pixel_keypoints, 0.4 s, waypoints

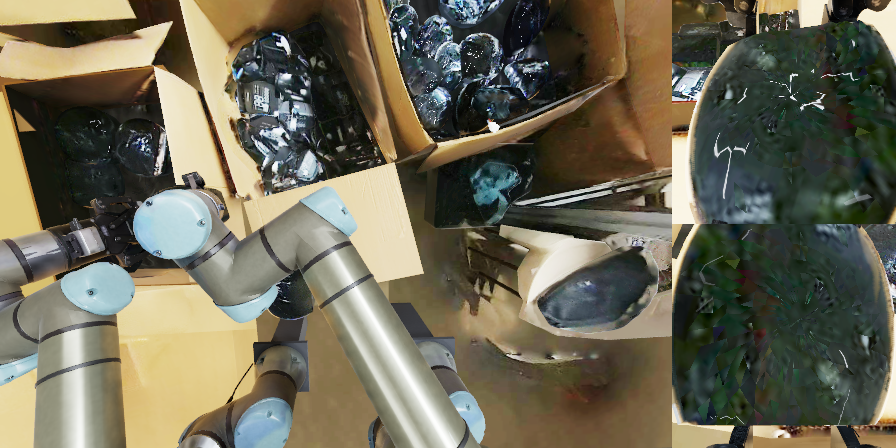R -279 -42 590, -32 -15 93, -27 -93 -24, 45. L -393 -9 593, 46 -31 83, 28 94 20, 61. Camera 1089, 1 13 -99

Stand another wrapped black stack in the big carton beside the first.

R350478498367489497355451499 L248522503321515500308469502
